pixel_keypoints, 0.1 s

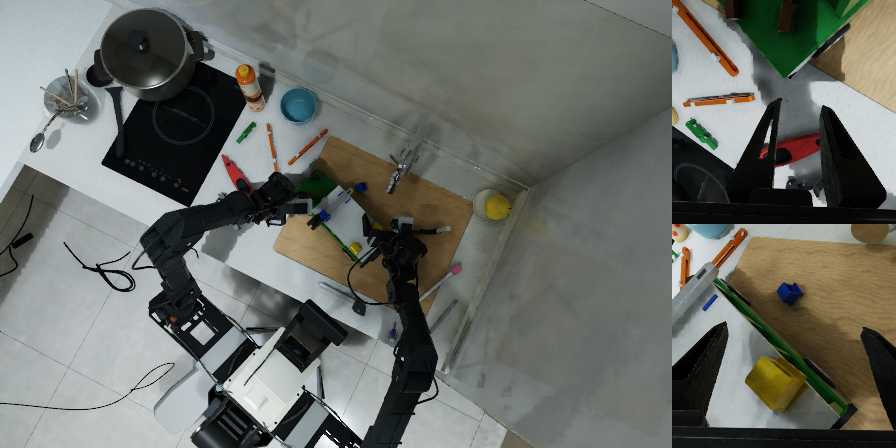R 124 -12 1341, -20 -75 63, 92 8 39, 92. L -137 -65 1342, 27 -17 95, -3 98 19, 25. Camera 1458, 1 -16 -99

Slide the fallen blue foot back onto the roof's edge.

R557545500526491499563496501 L434465512447467512449448513
